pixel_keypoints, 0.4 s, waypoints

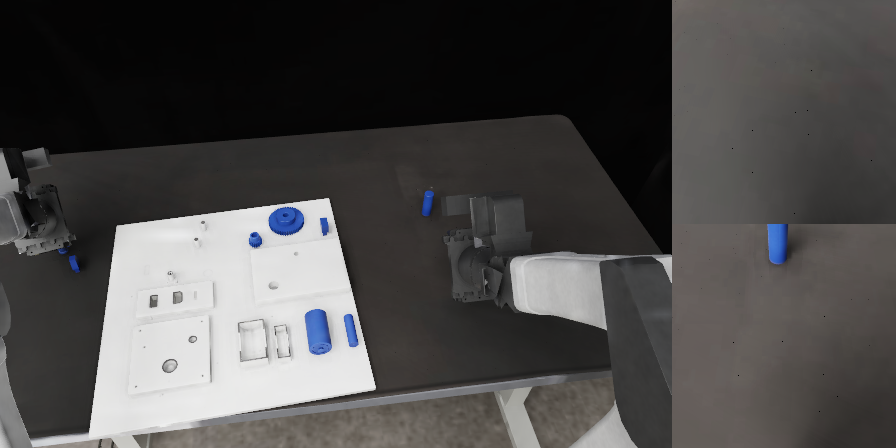R 192 98 827, -8 -2 100, 99 -10 8, 10. L -465 36 904, -25 0 97, 94 -26 24, 10. Camera 707, -1 -68 -73

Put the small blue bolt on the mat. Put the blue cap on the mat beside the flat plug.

R652615507616596506629595505 L206539505232531503220537506
